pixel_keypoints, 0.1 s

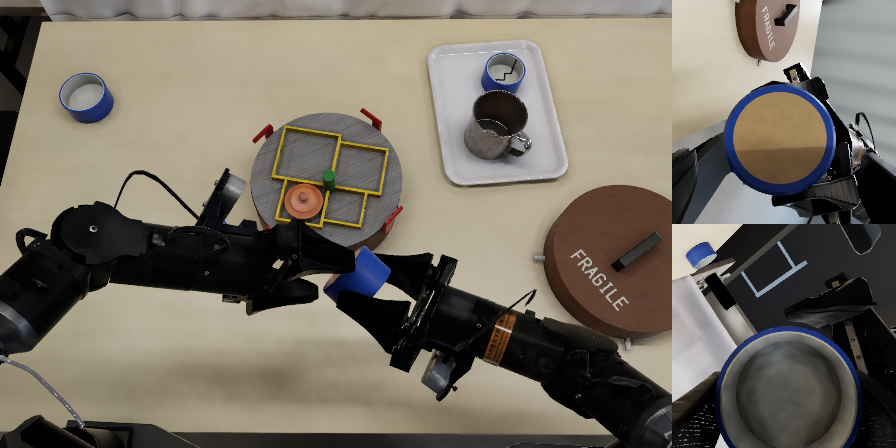R 28 64 619, -91 -32 27, -40 49 -78, 65. L -15 52 603, 90 15 42, 44 -40 -80, 89. Camera 849, -1 -37 -93

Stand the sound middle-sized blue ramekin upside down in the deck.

R638653500539562494513622507 L392553518530541516482597519
